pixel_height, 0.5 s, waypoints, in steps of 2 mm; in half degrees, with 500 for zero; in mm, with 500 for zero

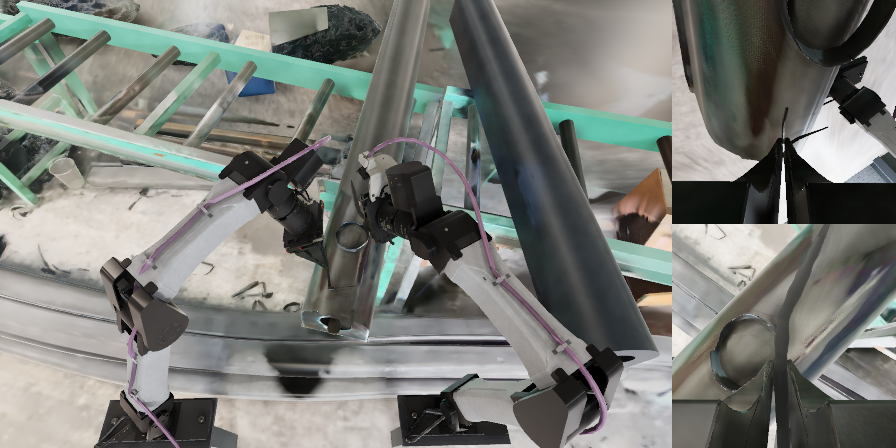R 84 622 419, -41 62 66, 86 2 52, 10. L -7 640 341, 50 86 -4, 86 -50 -1, 1. Camera 1563, 2 83 55, 100 -3 0

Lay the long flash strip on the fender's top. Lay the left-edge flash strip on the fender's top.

R372187469503542498490 L330265453486498496499
